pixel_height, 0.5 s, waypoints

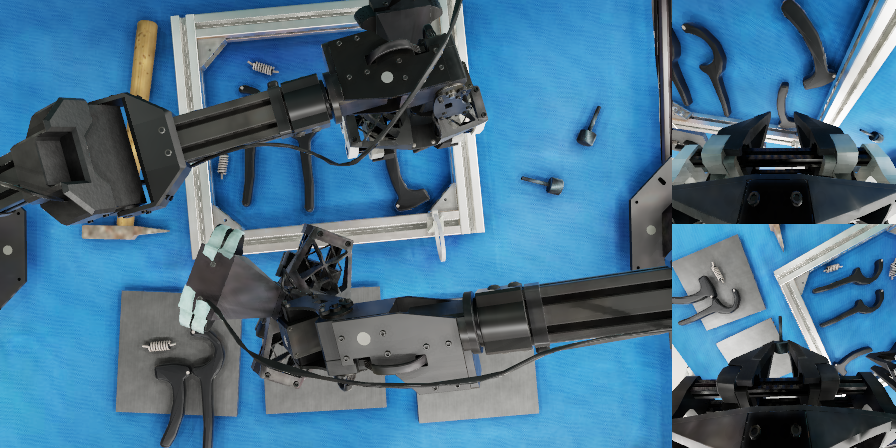R -50 711 -53, -29 95 10, 35 1 94, 18. L 82 777 112, -7 98 -19, 97 11 20, 33. Camera 836, 1 100 3, 100 -1 0

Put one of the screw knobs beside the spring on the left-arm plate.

R206320135500476509482 L399155044500500500499
